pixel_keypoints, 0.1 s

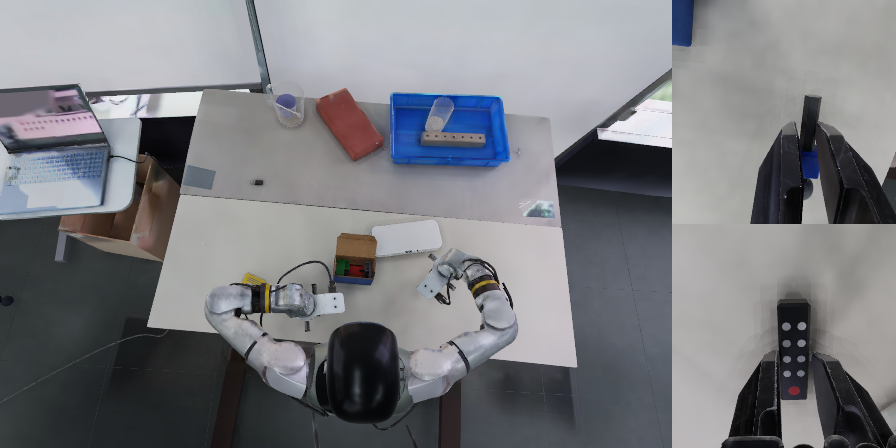R 287 151 1077, -1 33 95, -72 -66 22, 16. L -44 232 1010, 24 28 93, 11 94 -32, 8. Camera 1084, 1 -32 -95

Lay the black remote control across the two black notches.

R612565498602582500596575497 L470623500484634501483622499
